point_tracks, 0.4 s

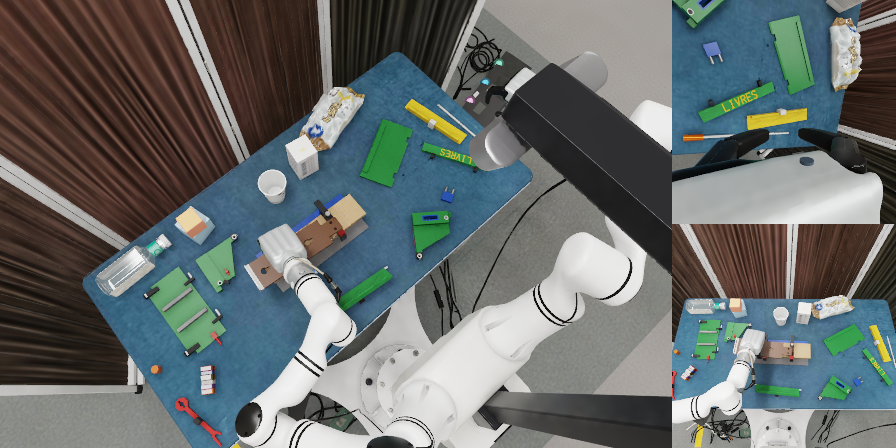R 365 -271 1074, -49 14 86, -67 -69 -27, 28, tips -10 75 129, -8 125 135, -15 88 81, -33 87 76, -52 92 73. L -100 64 1110, 14 23 96, -57 -78 27, 71, tips -7 55 139, -7 143 147, 6 89 89, 23 90 84, 42 97 82. Camera 1201, 0 -33 -94
0: (537.6, 87.6, 0.971)
1: (498.7, 115.4, 1.081)
2: (487.0, 99.9, 1.068)
3: (-0.010, 0.075, 0.129)
4: (-0.008, 0.125, 0.135)
5: (-0.015, 0.088, 0.081)
6: (-0.033, 0.087, 0.076)
7: (-0.052, 0.092, 0.073)
10: (281.8, 240.6, 0.994)
11: (284.2, 235.8, 1.122)
12: (304.8, 265.7, 1.097)
13: (-0.007, 0.055, 0.139)
14: (-0.007, 0.143, 0.147)
15: (0.006, 0.089, 0.089)
16: (0.023, 0.090, 0.084)
17: (0.042, 0.097, 0.082)

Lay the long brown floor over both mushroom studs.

0: (537.7, 87.6, 0.971)
1: (499.3, 116.2, 1.081)
2: (486.4, 99.1, 1.067)
10: (293.7, 220.8, 1.004)
11: (299.8, 225.9, 1.126)
12: (310.2, 239.8, 1.114)
13: (-0.008, 0.054, 0.139)
